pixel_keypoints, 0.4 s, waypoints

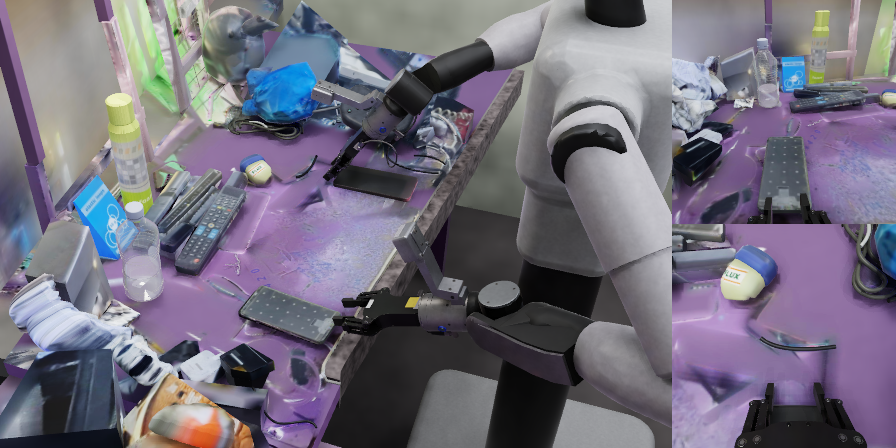R -5 -118 1611, -54 52 66, 33 -59 74, 44. L 16 140 1222, -85 6 52, 39 -57 72, 32. Camera 930, 0 -78 -62

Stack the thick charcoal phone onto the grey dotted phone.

R544373497505437495516410498 L578630500517614501503648498
